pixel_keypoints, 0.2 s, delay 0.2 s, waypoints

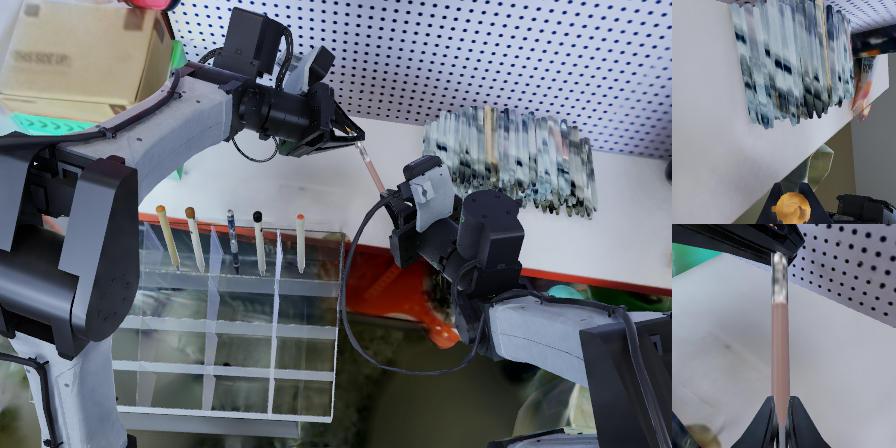R 74 -34 708, -53 -54 65, 83 -47 29, 7. L 24 -121 705, 82 13 56, 58 -20 -79, 8. Camera 701, 4 -46 -89

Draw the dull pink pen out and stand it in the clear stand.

R611538500539476497566453504 L440335501521364505513371496
